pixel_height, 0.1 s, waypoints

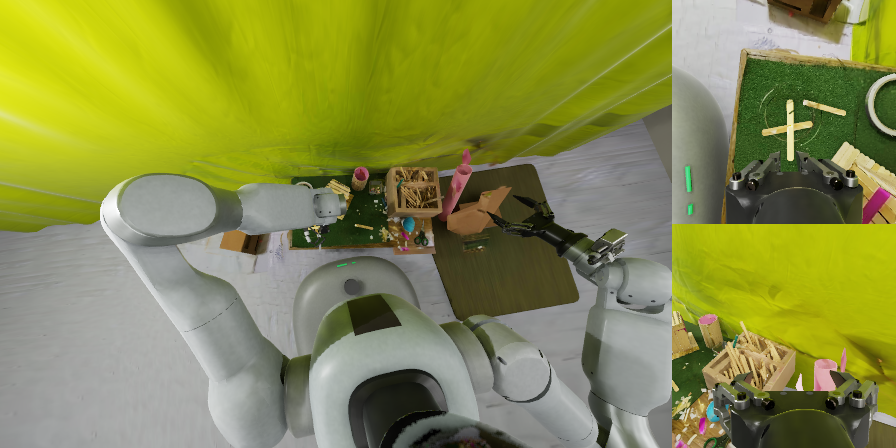R 498 623 170, -41 57 71, 86 -2 51, 97. L -54 851 141, -7 100 -2, -16 1 99, 19. Camera 899, 0 98 17, 100 0 0

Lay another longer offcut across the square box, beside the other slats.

L322226031501500501501
